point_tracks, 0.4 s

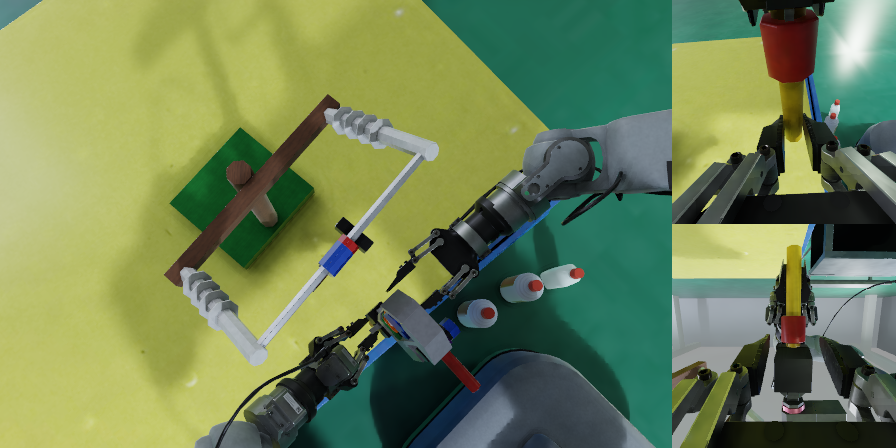R 98 113 744, -73 68 7, 67 73 -15, 48. L 62 160 809, 64 -47 60, 67 73 -14, 16. Camera 957, 0 -19 -98
0: (462.4, 245.3, 0.735)
1: (386.6, 282.9, 0.748)
2: (418.0, 317.3, 0.739)
10: (325.5, 370.9, 0.737)
11: (381.7, 331.2, 0.807)
12: (366.5, 314.3, 0.812)

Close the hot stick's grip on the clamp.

0: (454.5, 252.2, 0.736)
1: (380.5, 291.5, 0.749)
2: (408.2, 322.1, 0.740)
10: (325.4, 371.0, 0.737)
11: (378.3, 327.5, 0.808)
12: (369.9, 318.1, 0.811)
